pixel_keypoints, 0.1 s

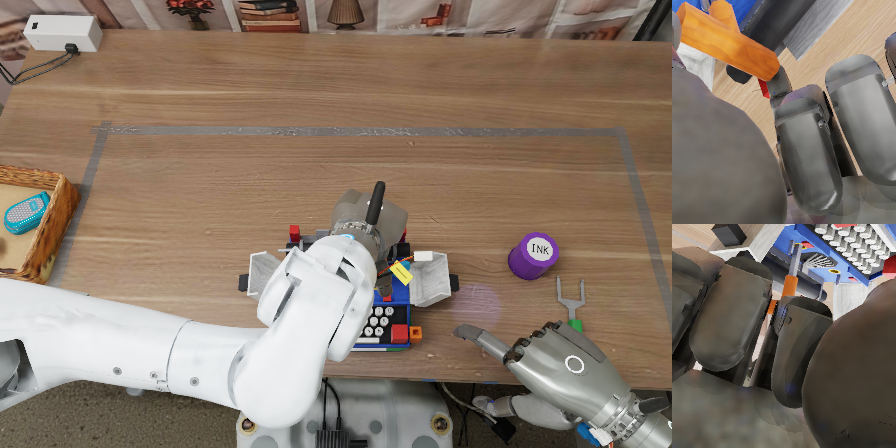R 185 185 624, -40 14 91, 29 96 -3, 77, tips -75 -120 231, -71 -213 232, -30 -138 134, -6 -138 134, 8 -149 123. L 58 58 675, -11 51 85, 3 -85 52, 57, tips -72 132 223, -73 204 224, -35 150 122, -17 156 123, 5 158 114. Camera 778, -1 -44 -90

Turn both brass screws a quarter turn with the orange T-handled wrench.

R714733500630655500653768500t500500500i500501500m500500500 L557501513539537505540596515t500500500l500500500
